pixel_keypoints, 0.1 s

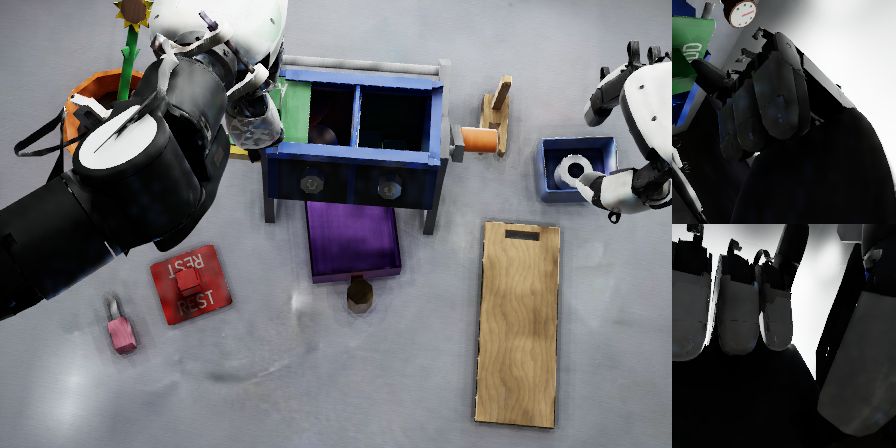R 229 -68 820, -75 0 66, -9 99 -10, 41, tips 43 107 69, 46 41 75, 27 74 5, 40 74 -9, 51 73 -27. L -57 -100 759, 65 26 71, 5 -95 31, 18, tips 36 -95 68, 35 -49 69, 12 -75 5, 24 -76 -10, 38 -78 -26. Camera 890, 0 -27 -96

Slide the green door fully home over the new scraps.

R879373500759339500755432500t500500500i500501500 L346233499458307495456341503t500500500i500500500
